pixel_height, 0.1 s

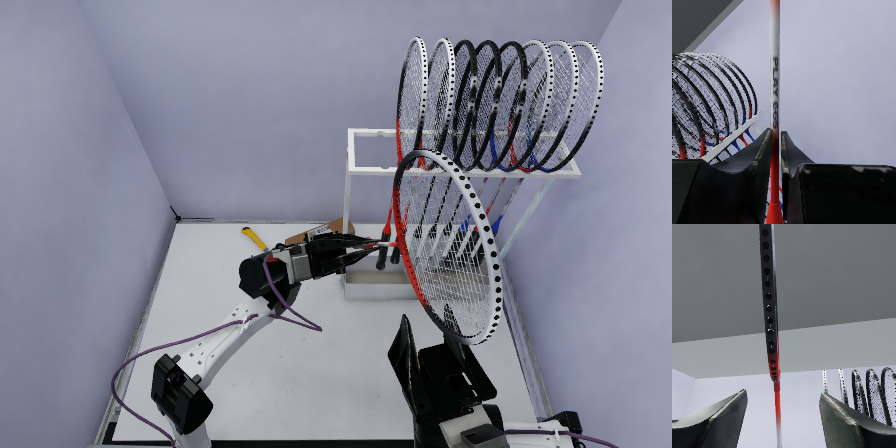R 131 483 220, -10 -94 34, 97 -1 25, 55. L 77 560 397, 80 -56 -21, 21 59 -78, 7. Camera 1129, 1 78 62, 100 -2 0

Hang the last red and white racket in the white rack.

R429322646500500500499 L375245565499500501493
